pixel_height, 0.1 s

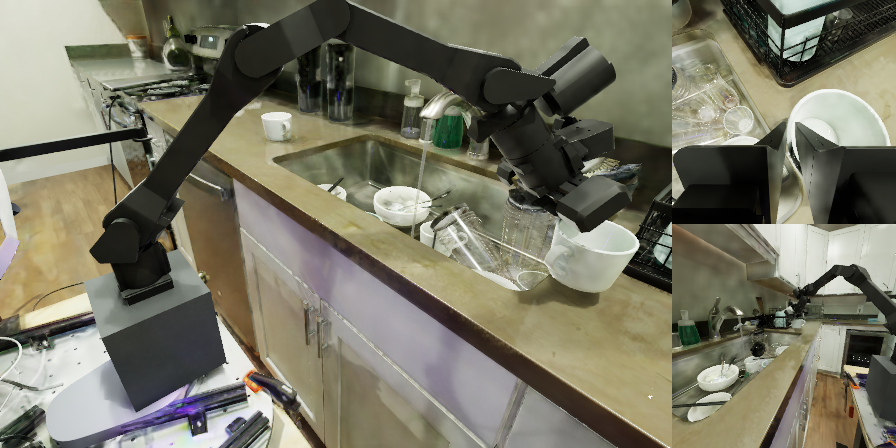R 328 248 437, 67 75 1, 10 -8 -99, 6. Camera 345, 0 50 86, 100 0 0

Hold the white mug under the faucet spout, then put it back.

R575217099499500499494
